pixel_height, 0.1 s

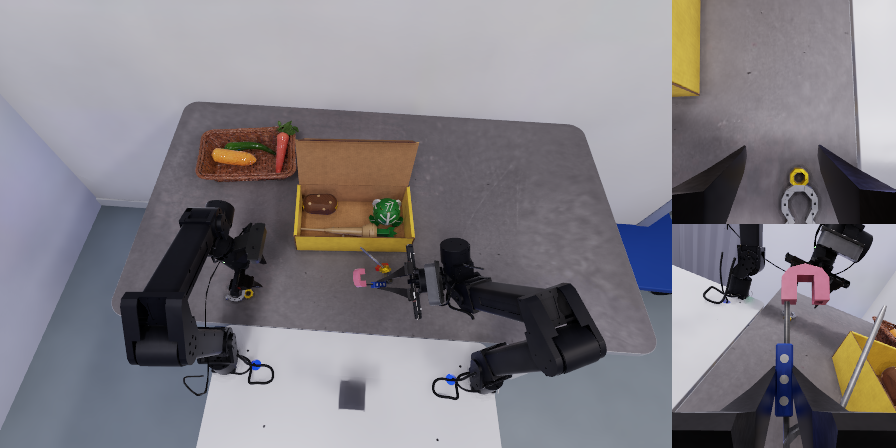R 122 853 334, -98 20 -3, -9 -33 94, 14. L -171 871 366, 44 90 -5, -6 -2 -100, 59. Camera 957, 1 86 50, 100 -2 0

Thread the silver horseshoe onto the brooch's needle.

R381284105500500500486 L245279077501499510502
